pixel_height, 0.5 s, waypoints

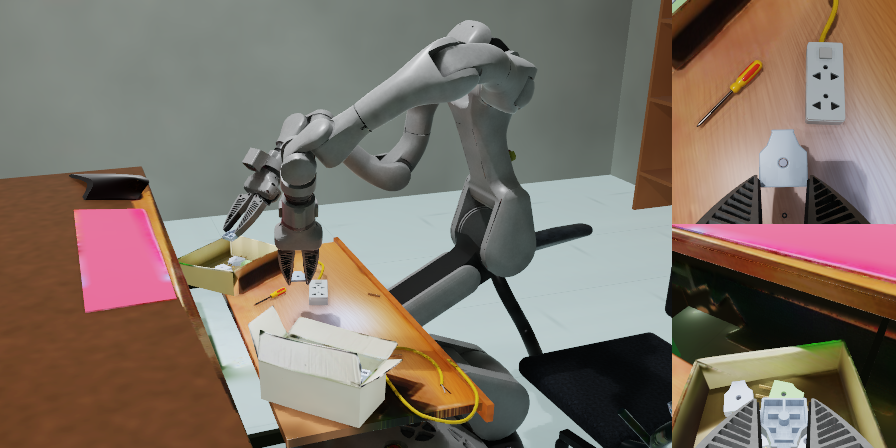R -266 694 1868, -49 64 -59, -76 1 65, 35. L -85 709 1588, -3 93 37, 100 1 6, 33. Camera 818, 0 34 94, 100 0 0

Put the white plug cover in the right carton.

R226251059504509498499 L286264117501489500498
